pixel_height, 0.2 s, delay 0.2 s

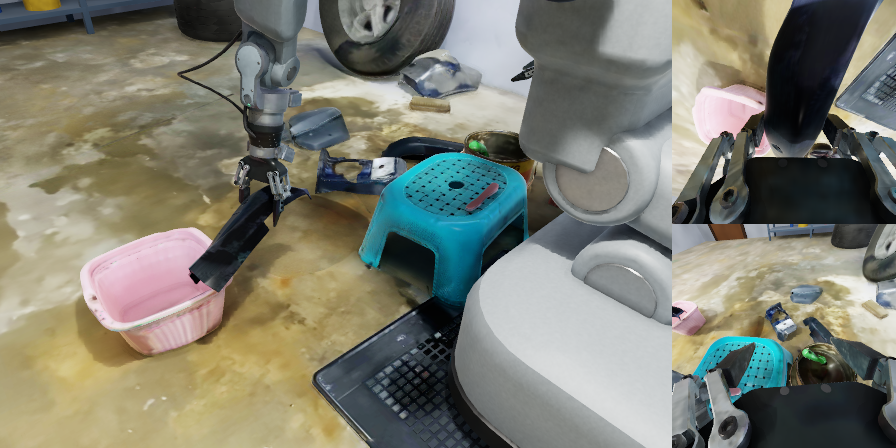R 423 390 1125, -71 57 42, 52 2 85, 101. L -146 552 776, -11 97 -20, 89 1 -46, 67. Camera 778, 0 59 81, 100 0 0

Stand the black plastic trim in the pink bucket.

L227196268527496490459
